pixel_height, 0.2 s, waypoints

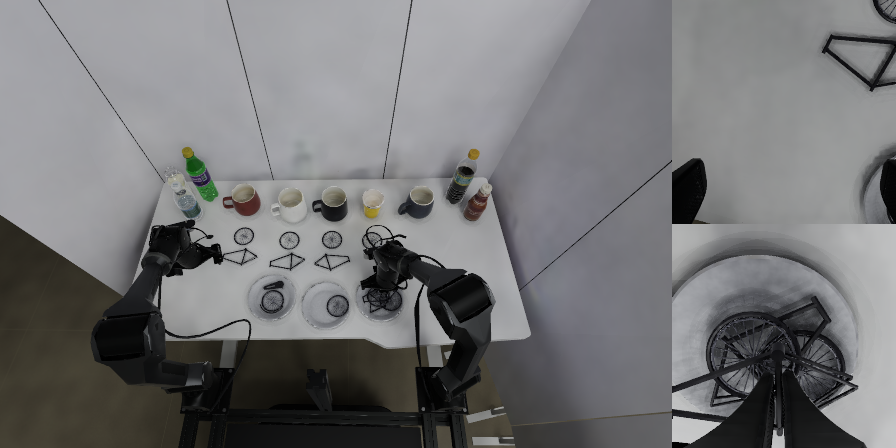R 131 1017 377, 4 100 -4, 98 -3 21, 4. L -388 932 419, -5 99 15, 95 0 30, 99. Camera 1077, -1 86 51, 100 1 0

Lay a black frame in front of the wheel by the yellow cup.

R385288067500500499496 L200265145499500500501
